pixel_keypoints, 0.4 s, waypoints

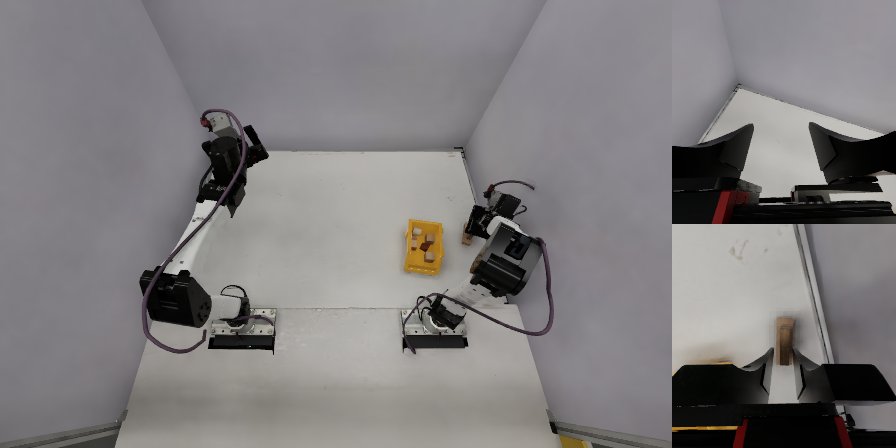R 500 25 1039, 15 -10 98, 96 27 -11, 31. L -276 -226 843, -18 -75 64, 95 -31 -9, 92. Camera 967, 0 -49 -87

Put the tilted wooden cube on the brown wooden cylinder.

R648514488629503489646510488 L407425500426378500391397500
